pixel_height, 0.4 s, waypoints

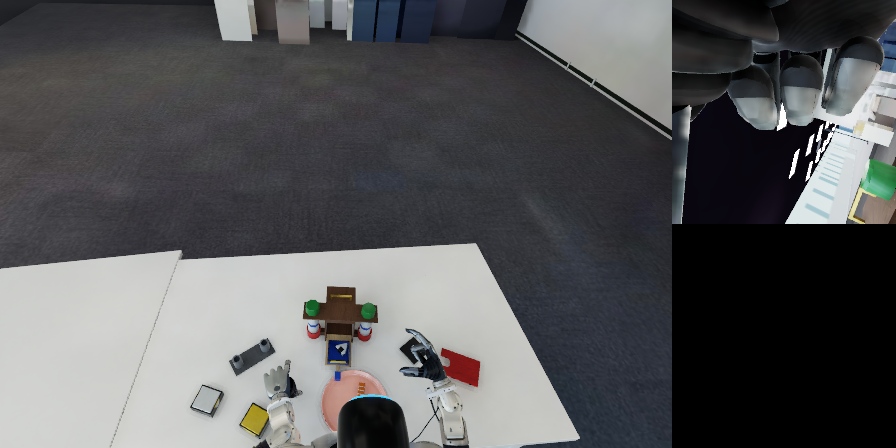R 195 867 381, -98 -5 18, -19 35 -92, 75, tips -23 -49 125, -21 -146 121, -1 -82 78, 13 -84 73, 29 -89 66. L -100 1054 375, 45 80 41, -43 -21 88, 72, tips 12 43 135, 11 136 134, 20 80 82, 32 83 75, 44 86 63. Camera 1125, 2 73 68, 100 -3 0

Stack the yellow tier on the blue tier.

R405350258500500500502t500499500i500501500m500500500 L267408054492448477503t500500500i500500500r500500500
